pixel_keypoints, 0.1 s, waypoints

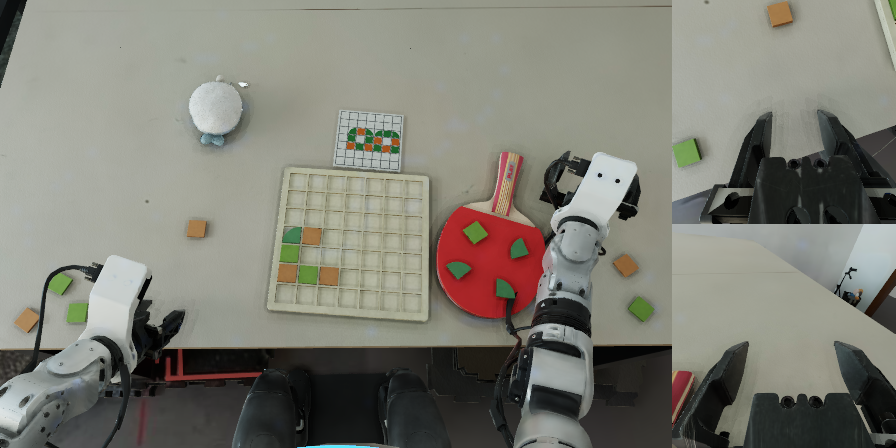R 376 -82 704, 47 -74 48, 88 37 -30, 84. L -230 114 654, 21 -26 94, 96 24 -15, 46. Camera 678, 0 -38 -93

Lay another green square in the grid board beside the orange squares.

R741507500 L197718481278628488224628475
